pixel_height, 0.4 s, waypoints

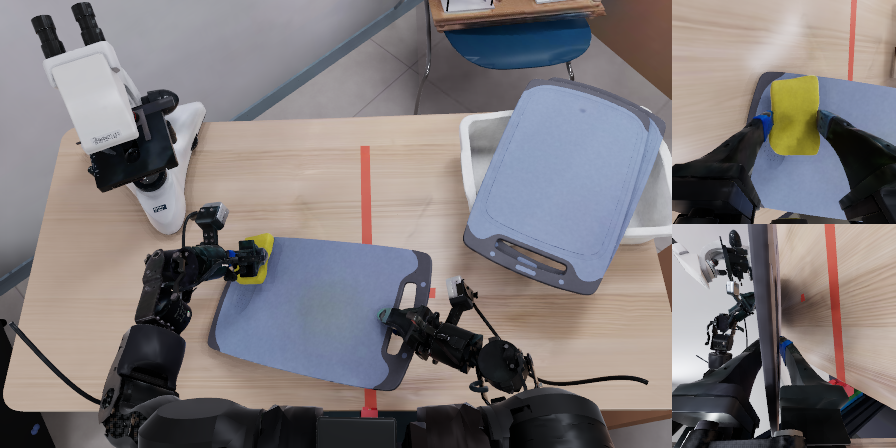R 29 853 214, -79 42 46, 39 91 -15, 7. L -207 924 346, 41 82 40, 91 -40 -11, 51. Camera 994, -5 91 40, 100 6 0

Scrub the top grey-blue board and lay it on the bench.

R385317141500500500493 L245271076500499499459
